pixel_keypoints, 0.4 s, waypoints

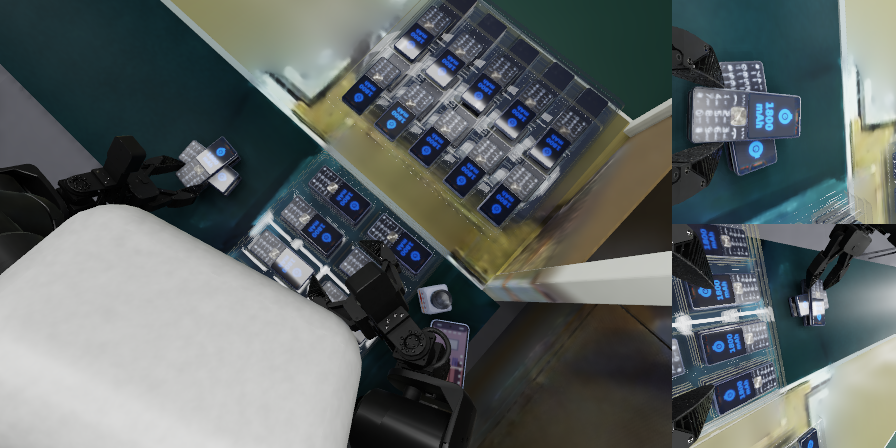R -1 58 717, -44 -46 77, 80 -59 10, 92. L -307 -101 879, 48 -28 83, 66 74 -13, 55. Camera 891, 0 -17 -99

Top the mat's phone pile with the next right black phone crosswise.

R534612500 L308447501369453500344406502
